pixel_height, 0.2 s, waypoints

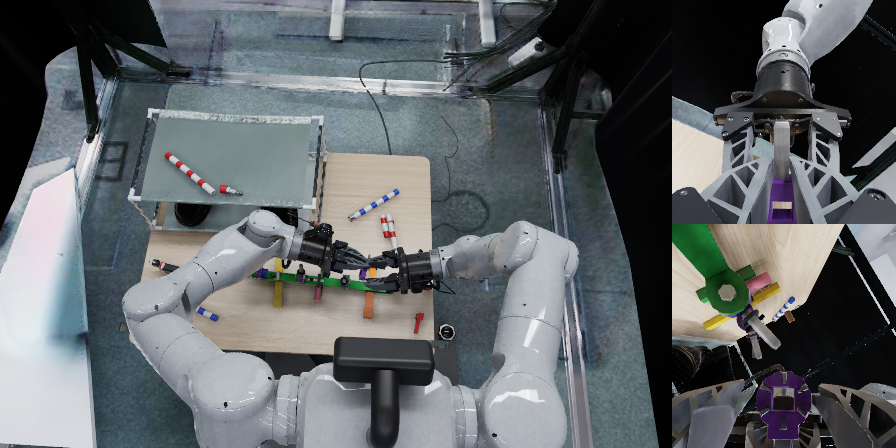R 74 1164 355, -97 22 -8, -4 -50 -86, 51. L 66 1136 370, 95 25 -18, -3 -50 -86, 9. Camera 1304, 0 92 38, 100 0 0

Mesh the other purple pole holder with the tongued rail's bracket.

R366273140500500500470 L364264169500500500491
